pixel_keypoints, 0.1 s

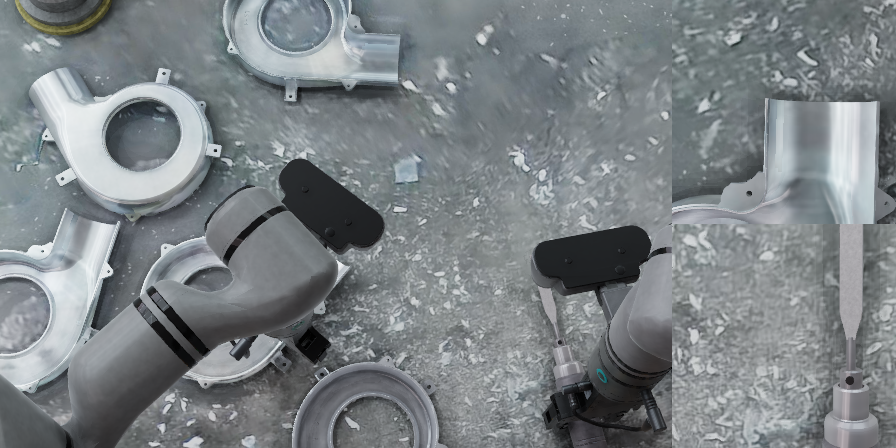R 245 186 914, 3 46 89, 98 -20 7, 52. L -46 111 938, 1 30 95, 78 60 -20, 5. Camera 948, 0 -30 -95

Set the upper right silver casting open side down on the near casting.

R779728500713798500787773500 L448626500462673501446655500
